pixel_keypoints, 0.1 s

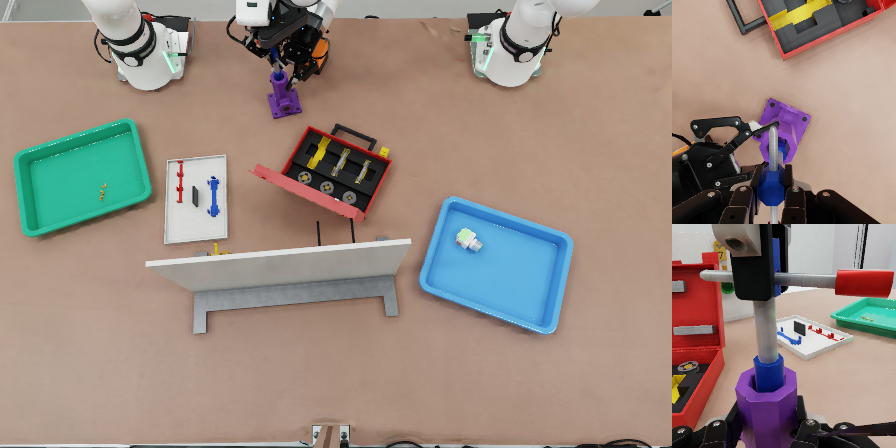R -149 -379 1146, -46 89 0, -87 -46 17, 45. L -154 -415 1046, 2 34 94, -77 61 -20, 21. Camera 1043, -1 -33 -94

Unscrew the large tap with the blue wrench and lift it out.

R466233500450294503441288497 L432196503436255505443249501
